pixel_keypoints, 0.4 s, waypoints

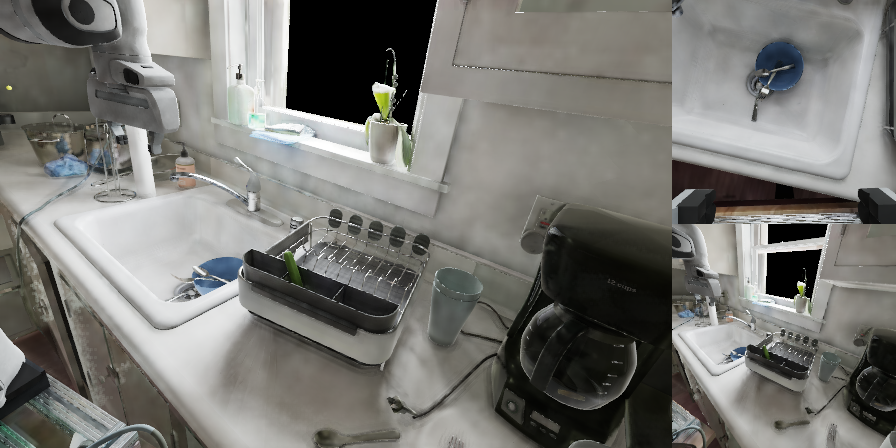R -389 -159 642, -10 89 44, 90 27 -34, 78. Camera 483, 11 -90 -42

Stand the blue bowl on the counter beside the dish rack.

R308296551301381549333398548
